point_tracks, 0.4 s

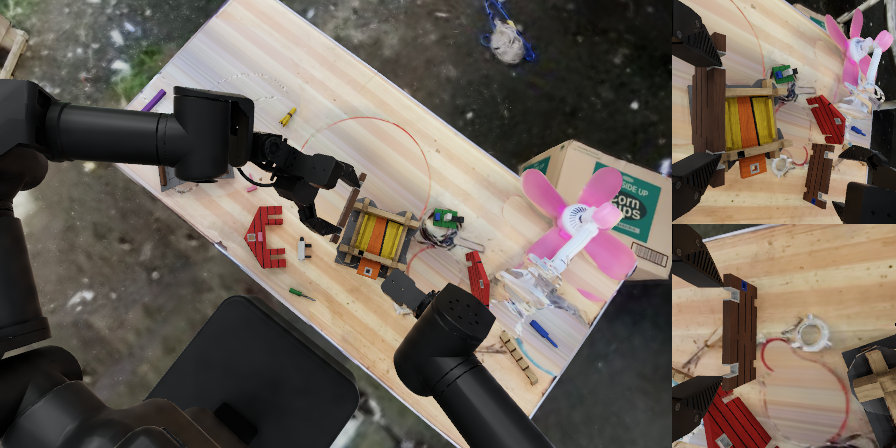R 227 224 845, 20 34 92, 65 -75 14, 91. L 22 -33 813, 58 31 75, -40 91 -7, 87. Camera 985, 0 -18 -98
0: (446.8, 324.1, 0.735)
1: (427.6, 351.5, 0.837)
2: (459.9, 310.2, 0.852)
10: (309.4, 184.9, 0.723)
11: (336.4, 232.1, 0.809)
12: (357.3, 183.8, 0.817)

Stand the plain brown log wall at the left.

0: (446.7, 324.1, 0.735)
1: (427.6, 351.5, 0.837)
2: (459.9, 310.0, 0.852)
10: (314.7, 195.5, 0.723)
11: (351.2, 234.5, 0.798)
12: (361.9, 203.5, 0.808)
